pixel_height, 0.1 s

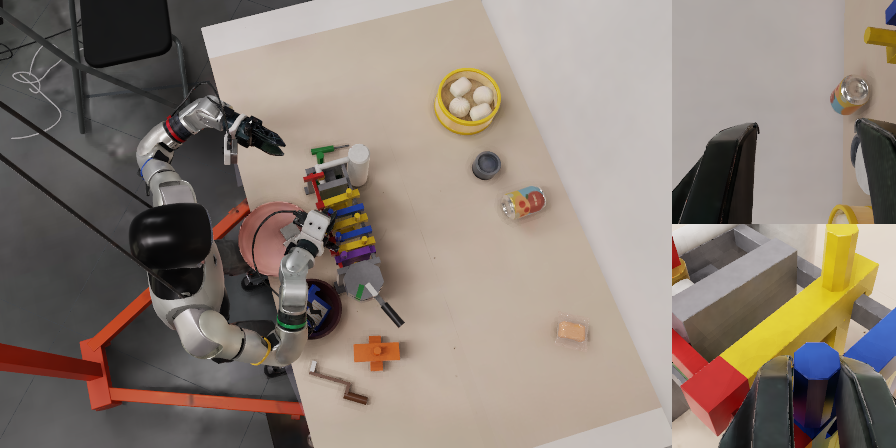R -12 1249 424, 43 35 83, 88 1 -47, 12. L -124 1168 542, 88 9 -47, -16 98 -11, 31. Camera 1413, 0 95 30, 100 0 0

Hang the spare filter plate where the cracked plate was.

R331213163500500500513 L279150245500500500499
